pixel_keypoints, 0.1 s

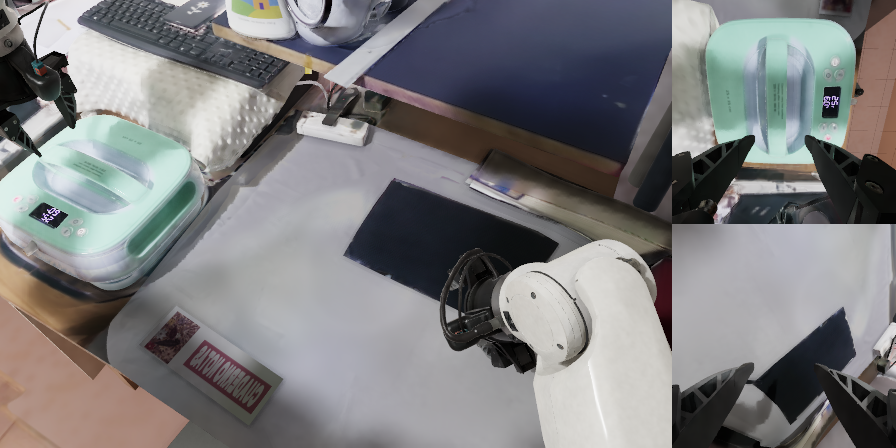R 181 119 671, -13 24 96, -41 -89 17, 74. L -427 -135 759, 0 60 80, -47 71 -53, 63. Camera 712, 0 -60 -80

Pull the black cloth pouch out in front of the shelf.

R648573566642641549599565555 L176264500196391502237342498
